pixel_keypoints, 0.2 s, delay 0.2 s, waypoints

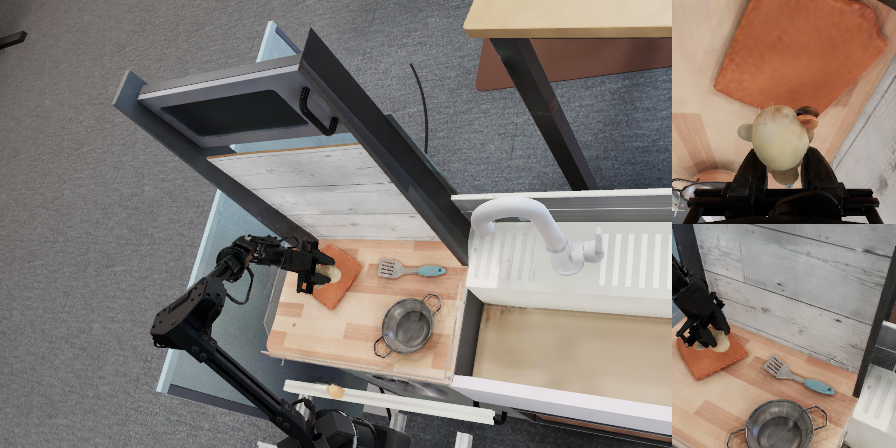R -17 86 1085, 86 25 44, 10 -94 33, 27. Camera 913, -52 -41 -75

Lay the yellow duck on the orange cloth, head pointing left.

R437560533495593533496565529
